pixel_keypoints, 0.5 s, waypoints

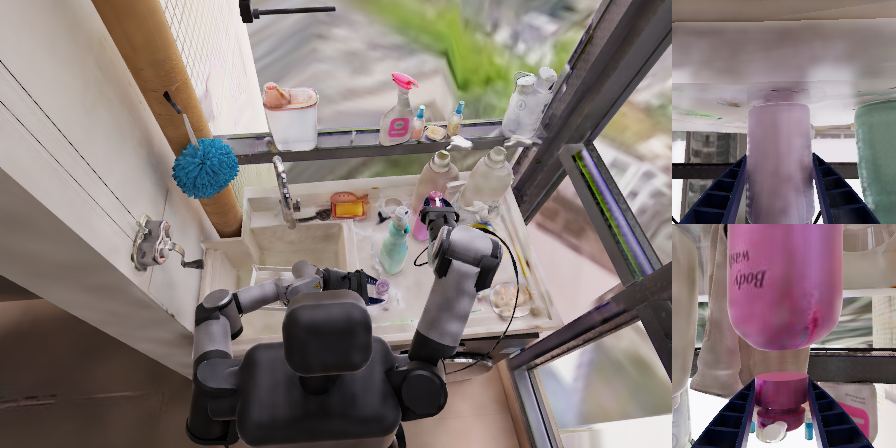R 335 -84 1305, 6 -58 81, -100 -4 4, 41. L 150 226 1282, 85 23 47, -7 -84 54, 50. Camera 1265, -1 -52 -85

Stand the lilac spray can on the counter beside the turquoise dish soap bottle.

R603498510602468510591467509 L515596508543594503545614513
